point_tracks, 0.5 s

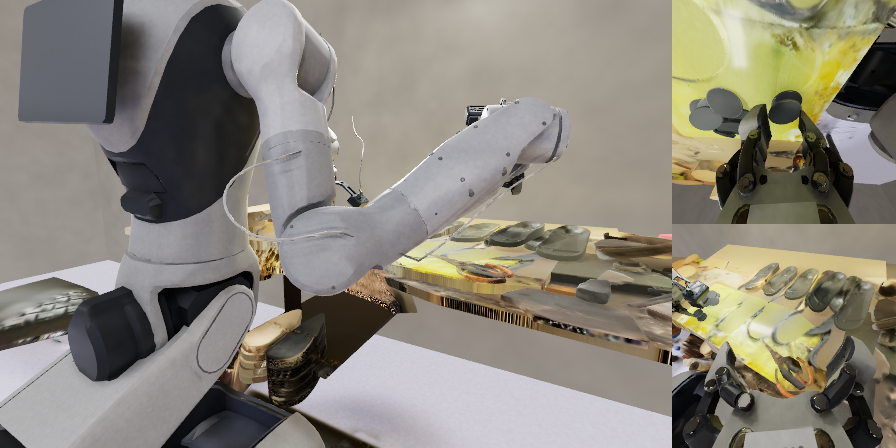R 293 -86 714, 17 13 98, 98 7 -18, 126. L -27 26 1023, 6 98 18, -40 19 -90, 38. Camera 235, -1 -98 -17
0: (494.9, 164.4, 0.597)
1: (442.0, 180.3, 0.727)
2: (517.4, 183.5, 0.701)
10: (323.9, 192.2, 1.001)
11: (322.4, 235.2, 0.997)
12: (330.8, 231.0, 1.049)

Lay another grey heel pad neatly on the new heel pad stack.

10: (324.2, 196.7, 1.002)
11: (323.1, 239.2, 1.003)
12: (330.4, 235.9, 1.043)
